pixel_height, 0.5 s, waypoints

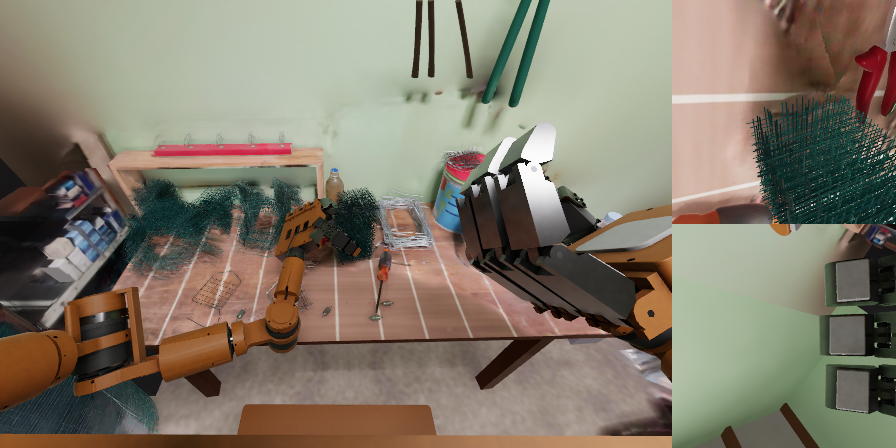R 185 163 261, -37 -41 83, 66 51 55, 38, tips -135 -54 130, -138 -98 128, -115 -126 128, -93 -151 115. L 25 560 513, 66 73 -16, -44 55 71, 115, tips -130 41 142, -208 171 110, -183 201 106, -153 224 96. Base. Head 0 43. Camera 627, 0 68 73, 100 0 0

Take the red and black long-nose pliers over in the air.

R500172464500500500499t500501500i500500500m500500500r500500500 L346243078490485500499t501500500i501500500m500500500r500500500 B500500500
